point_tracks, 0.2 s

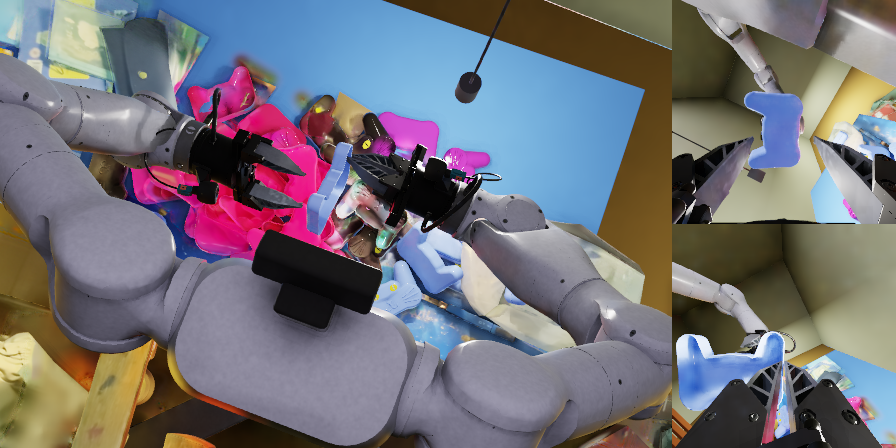R 24 -92 1358, -90 -43 -4, 33 -75 58, 2. L -53 -55 1350, 93 34 -16, -6 57 82, 73. Camera 1699, 0 -15 -99
0: (428.1, 196.0, 1.363)
1: (350.5, 165.1, 1.352)
2: (355.3, 154.4, 1.364)
10: (222.5, 157.9, 1.370)
11: (297.9, 204.7, 1.388)
12: (300.0, 165.2, 1.312)

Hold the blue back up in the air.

0: (428.2, 196.0, 1.363)
1: (350.7, 164.6, 1.352)
2: (355.2, 154.7, 1.363)
10: (225.2, 156.4, 1.367)
11: (300.6, 204.0, 1.384)
12: (302.4, 164.4, 1.307)
